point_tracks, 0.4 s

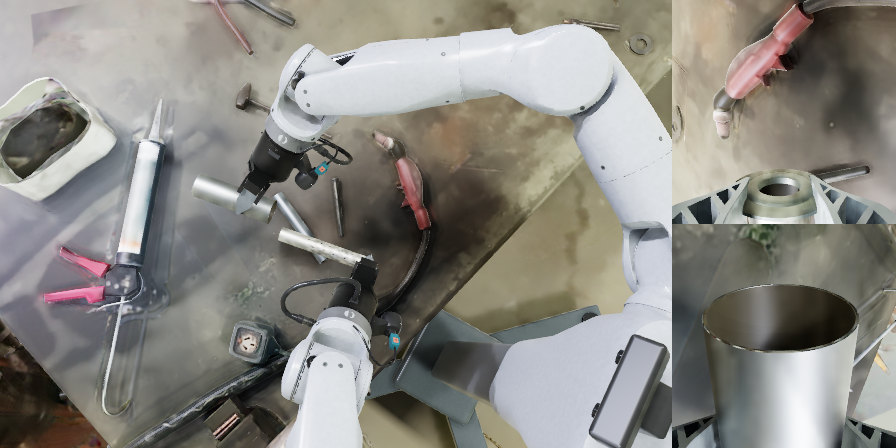R -149 -35 908, -52 64 56, -25 51 -82, 40. L 43 64 885, 23 -51 82, -24 79 56, 23. Camera 1055, 0 -19 -98
0: (279.4, 150.2, 0.841)
1: (252.2, 194.1, 0.933)
2: (238.0, 211.9, 0.884)
10: (346.8, 312.9, 0.786)
11: (359.7, 274.2, 0.897)
12: (366.9, 254.1, 0.873)

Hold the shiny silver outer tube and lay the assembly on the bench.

0: (276.3, 164.7, 0.835)
1: (244.6, 213.6, 0.911)
2: (240.1, 219.9, 0.894)
10: (338.9, 306.5, 0.787)
11: (354.7, 263.5, 0.892)
12: (358.0, 254.0, 0.880)
